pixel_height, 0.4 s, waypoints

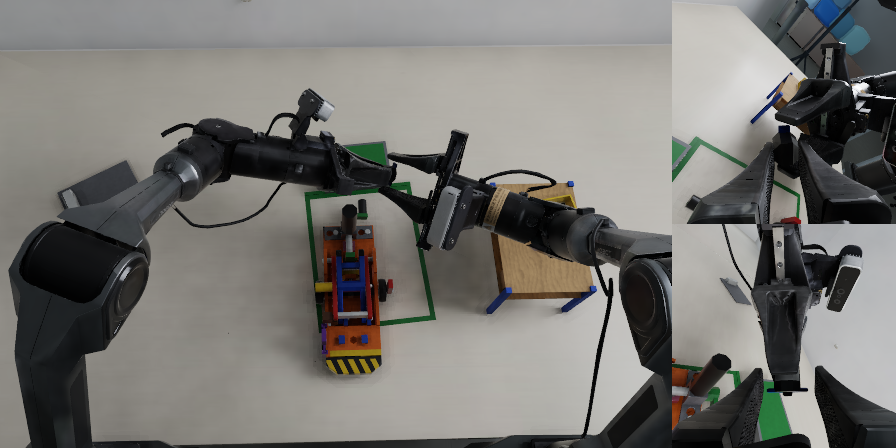R 79 682 376, -88 16 45, 23 -68 70, 43. L 57 682 379, 94 34 3, 26 -65 -72, 20. Camera 850, 0 91 41, 100 0 0

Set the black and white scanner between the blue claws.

R414183172500500499501 L374172176499499500480
